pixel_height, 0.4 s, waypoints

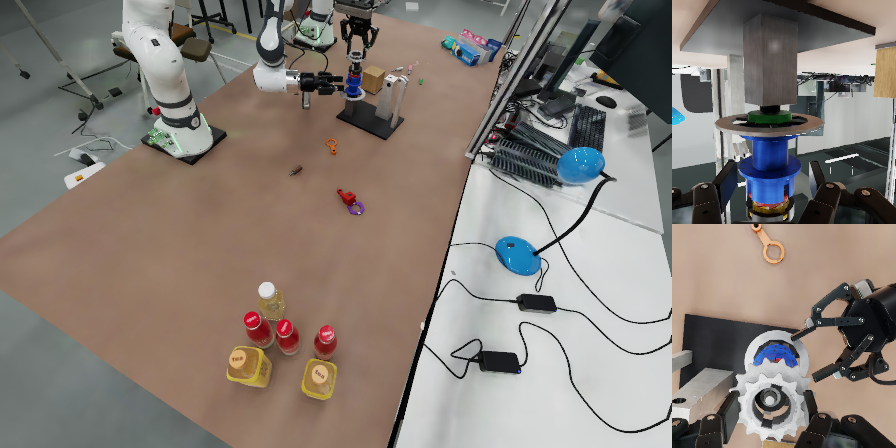R 108 497 1126, -1 100 0, -91 -1 41, 58. L 61 622 1130, 100 2 5, -5 2 100, 65. Camera 767, 5 83 56, 100 -6 0

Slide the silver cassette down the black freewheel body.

R357053269500500500461 L341086140502501498499
